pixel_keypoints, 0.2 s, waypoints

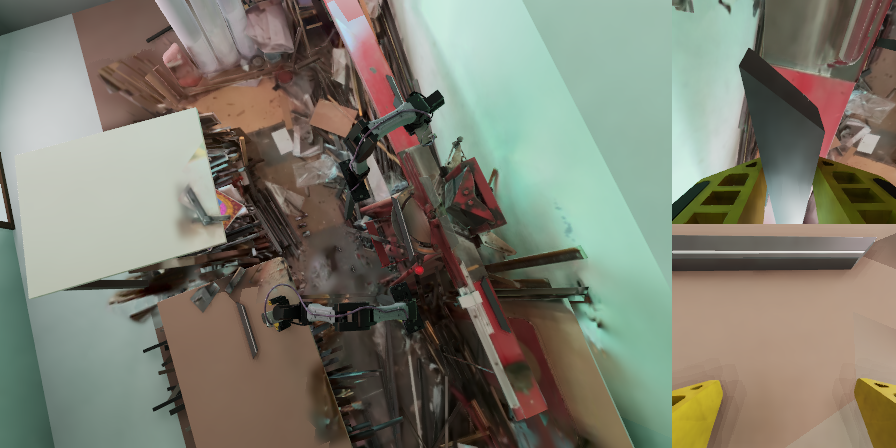R -276 402 1394, -70 27 67, -29 -95 8, 87. L 337 -405 1322, 22 0 98, -82 54 18, 27. Camera 1397, 0 -18 -98

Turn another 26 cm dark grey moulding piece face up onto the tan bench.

R455628471441644477434613467 L580344463580361462584356465
